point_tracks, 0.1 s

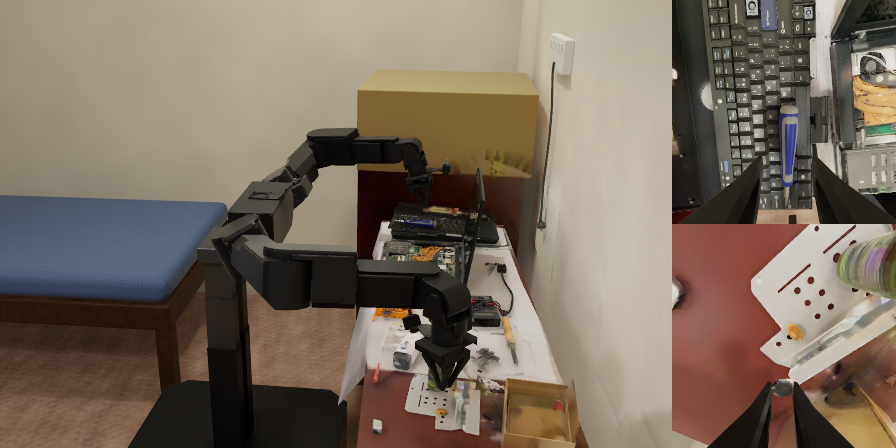R 202 295 1296, 2 94 34, 79 -22 57, 16. L 278 -73 2175, 28 92 29, -27 36 -89, 37. Base. Camera 807, 0 -94 -34
0: (447.0, 324.8, 1.256)
1: (437.8, 385.8, 1.286)
2: (451.3, 379.1, 1.307)
10: (415.7, 164.3, 2.140)
11: (423.7, 203.6, 2.149)
12: (426.7, 197.5, 2.201)
base: (0.000, 0.000, 0.000)

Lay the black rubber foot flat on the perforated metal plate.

0: (451.7, 339.5, 1.257)
1: (444.6, 398.4, 1.292)
2: (452.2, 394.7, 1.303)
10: (415.7, 164.3, 2.140)
11: (423.8, 203.6, 2.149)
12: (426.7, 197.5, 2.201)
